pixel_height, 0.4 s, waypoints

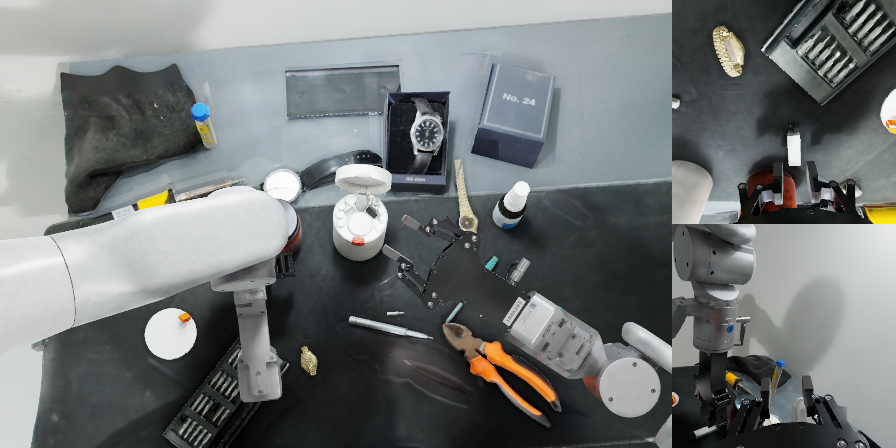R 72 863 260, -84 -15 52, 54 -31 78, 29. L -94 1023 264, -1 99 12, -99 0 -15, 22. Camera 1066, 0 95 31, 100 0 0

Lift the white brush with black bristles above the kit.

R406241203500500500499 L259281010500499501501
